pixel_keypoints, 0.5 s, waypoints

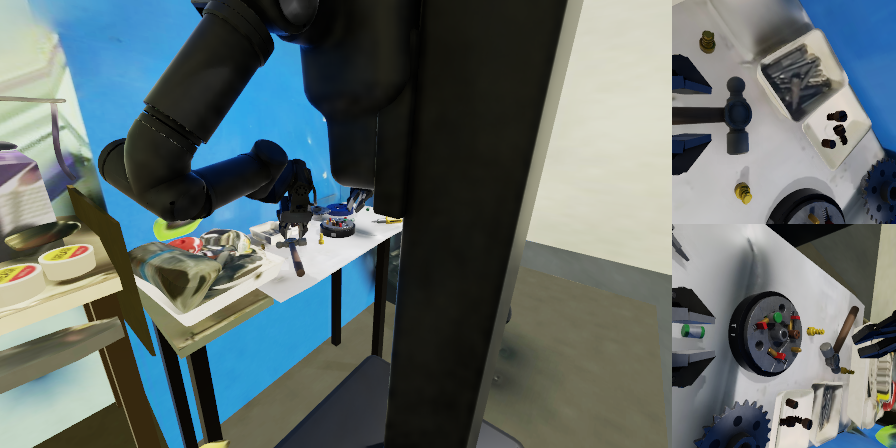R 66 -62 1144, -42 81 -41, -86 -22 45, 23. L -123 25 865, -17 64 74, 97 -3 25, 35. Camera 393, 0 -94 -35

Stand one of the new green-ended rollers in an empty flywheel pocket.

R534442507526477502514474510 L460469500468512501446513499
